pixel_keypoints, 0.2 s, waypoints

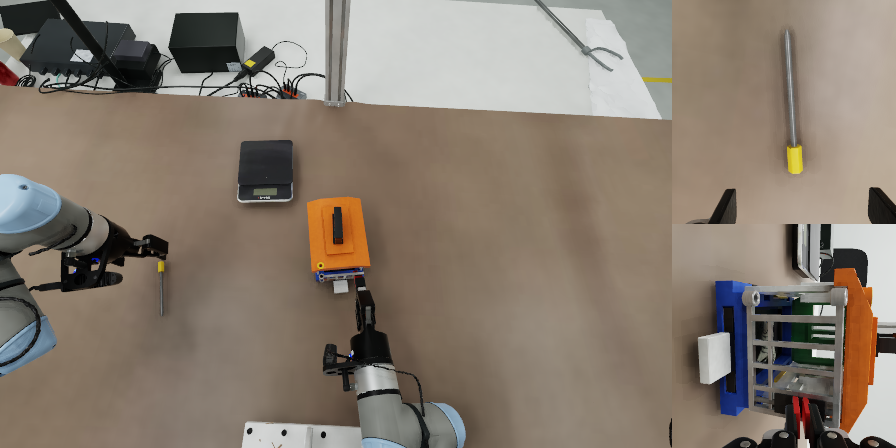R 53 134 644, -9 -78 63, 0 -63 -78, 12. L -434 80 658, -4 36 93, -99 14 -10, 88. Camera 725, 3 -40 -92

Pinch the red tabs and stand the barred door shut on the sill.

R533671505523592497524586511 L274529500285558500335547500
